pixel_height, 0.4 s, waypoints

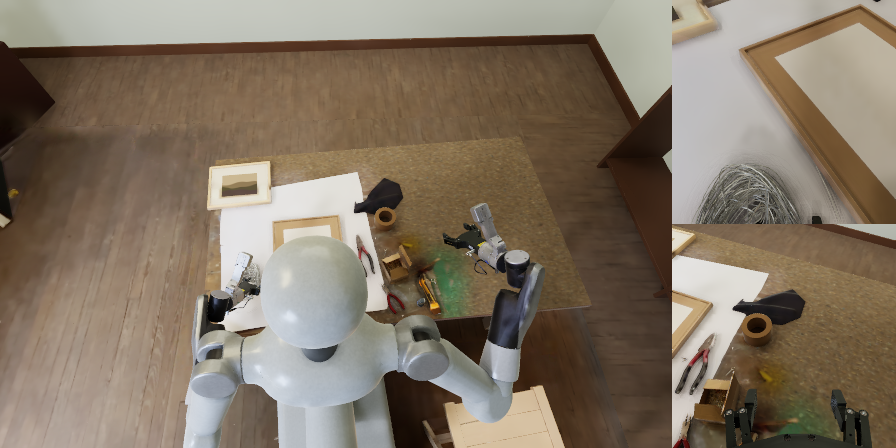R 363 1060 562, -34 58 74, 90 -3 44, 69. L -315 1331 498, 25 77 59, 92 0 -39, 46. Camera 1355, -1 87 49, 100 1 0

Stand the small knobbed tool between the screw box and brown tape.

L247284095508500497501
